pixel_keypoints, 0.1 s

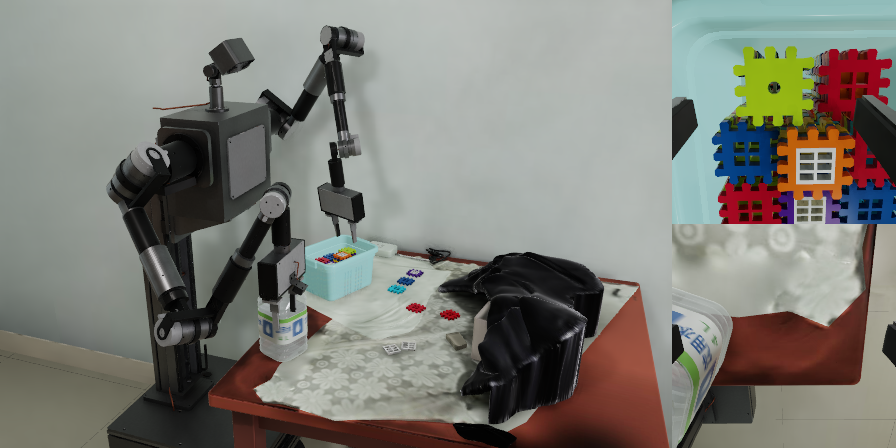R -117 210 1473, 1 94 35, -36 33 -87, 82. L 32 37 2035, 14 87 48, 70 25 -66, 65. Camera 881, 0 -94 -34

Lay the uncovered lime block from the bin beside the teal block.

R447565500459621500440652500 L505472503521528501500516504
